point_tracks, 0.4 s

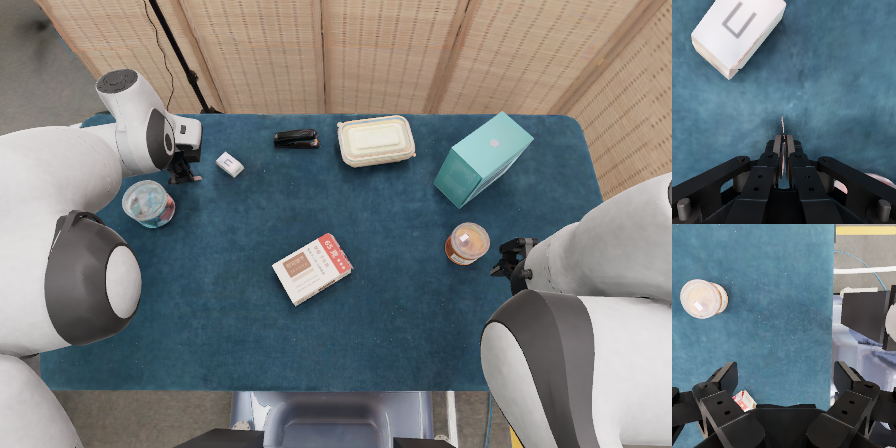R 239 116 529, -1 38 93, -3 93 -38, 85. L -374 -122 931, 0 38 93, 5 93 -37, 3. Camera 843, 0 -38 -93
0: (547.5, 286.3, 0.418)
1: (497.7, 269.1, 0.549)
2: (507.6, 342.8, 0.509)
10: (168.1, 148.9, 0.820)
11: (187.6, 179.7, 0.926)
12: (188.5, 171.7, 0.935)

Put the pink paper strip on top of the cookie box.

10: (163.7, 143.0, 0.794)
11: (184.3, 174.9, 0.901)
12: (185.2, 167.8, 0.909)
